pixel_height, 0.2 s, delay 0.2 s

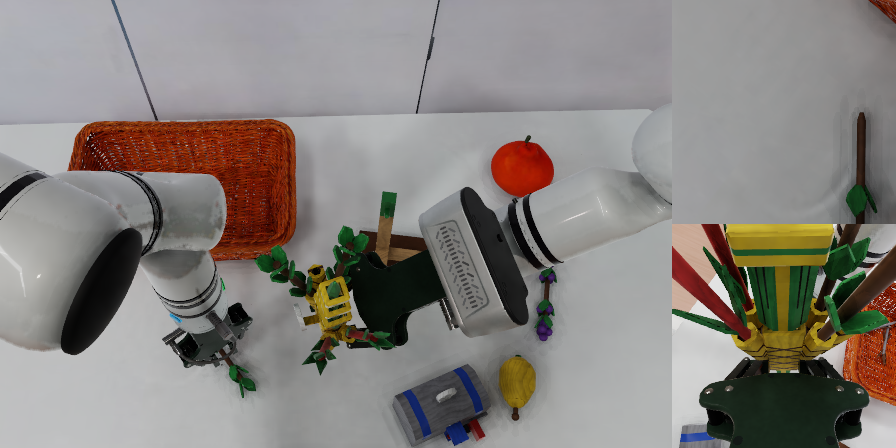R -4 560 218, -76 65 -9, -33 -26 91, 24. L -137 727 243, 0 100 0, 78 0 62, 18. Camera 764, 0 87 50, 100 0 0

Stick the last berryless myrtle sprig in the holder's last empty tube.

R331320204500500500476 L223354027500500500501
